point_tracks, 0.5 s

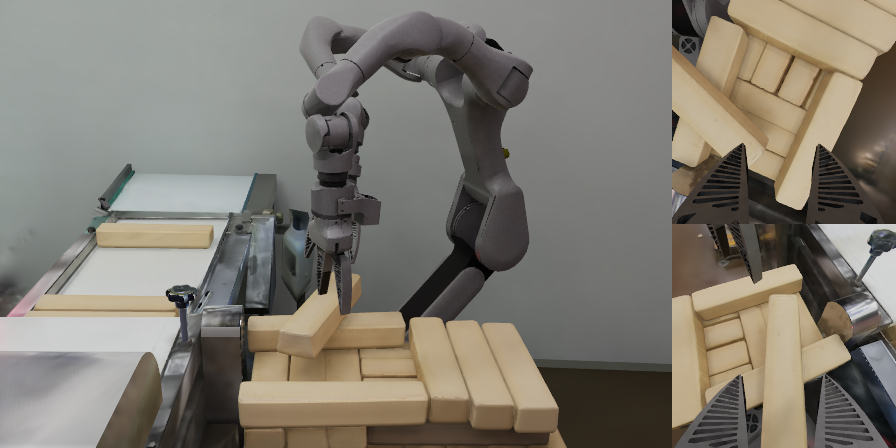R -14 72 1698, -15 98 -14, -95 -10 29, 98. L -5 147 1476, 0 94 34, 44 31 -85, 90. Camera 876, 0 -94 -34
0: (337.7, 204.2, 1.715)
1: (354.7, 258.5, 1.681)
2: (305.7, 252.6, 1.715)
10: (333.6, 241.7, 1.435)
11: (346.1, 309.3, 1.430)
12: (321.9, 287.6, 1.523)

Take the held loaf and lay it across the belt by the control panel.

0: (334.6, 220.8, 1.709)
1: (351.8, 275.7, 1.676)
2: (302.4, 269.4, 1.710)
10: (332.9, 241.4, 1.436)
11: (345.0, 309.0, 1.431)
12: (321.2, 287.3, 1.523)
